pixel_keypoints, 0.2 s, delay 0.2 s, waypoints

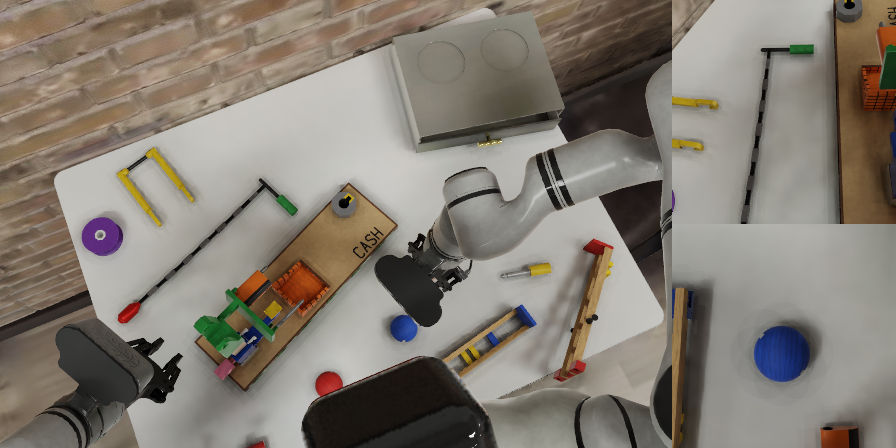R 140 69 969, -1 26 96, -64 -74 20, 43. L -225 171 837, 24 -18 95, 77 63 -7, 25. Camera 990, 0 -27 -96

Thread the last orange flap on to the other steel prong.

R602548525604598522575549522 L276754501341709500317679501
